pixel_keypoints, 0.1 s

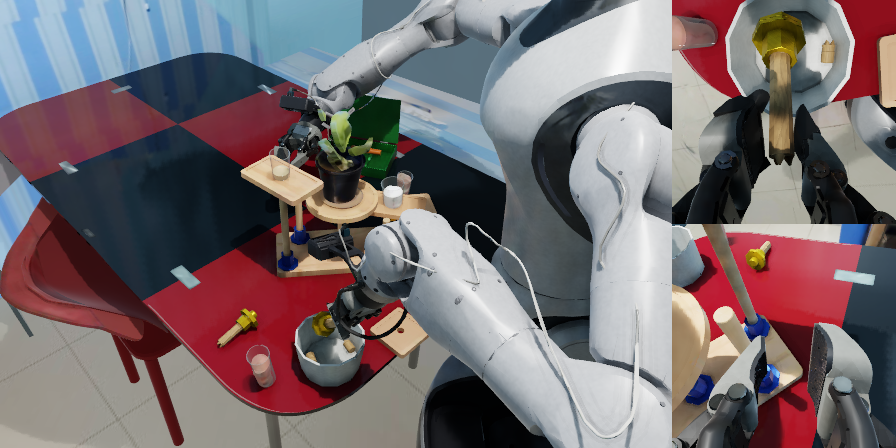R -111 -128 1215, -41 78 -46, -88 -23 41, 28. L 16 161 912, -33 53 78, 84 -21 50, 16. Camera 851, 0 -78 -63

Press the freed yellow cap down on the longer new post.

R463314443449380443426374456 L546604488514626492505633499
